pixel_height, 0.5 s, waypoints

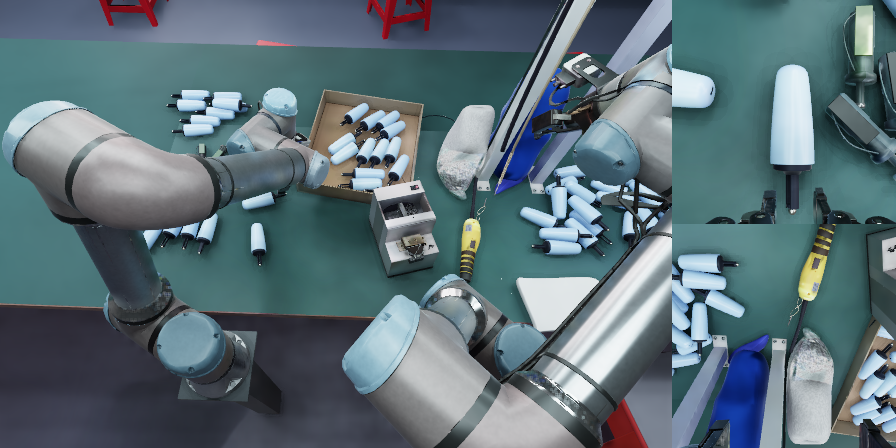R 435 559 531, 2 88 48, -100 1 2, 88. L -160 921 666, -12 99 -4, -31 0 95, 29. Camera 988, 0 86 50, 100 0 0

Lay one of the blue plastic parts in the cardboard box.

L280194024500499499500
